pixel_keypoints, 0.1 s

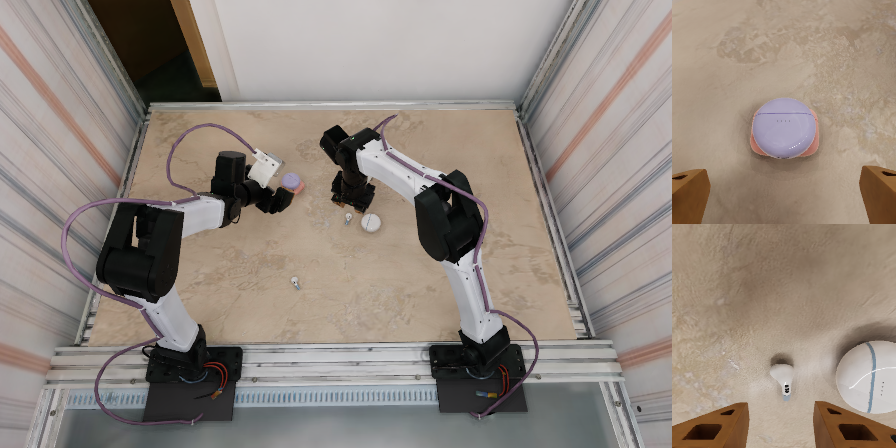R 37 -44 1039, -3 44 90, 91 38 -15, 30. L -151 -99 1045, 47 -25 84, 79 55 -28, 73. Camera 939, 0 -49 -87

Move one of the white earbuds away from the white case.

R516441524505473521525486518 L410455500456457499426427501
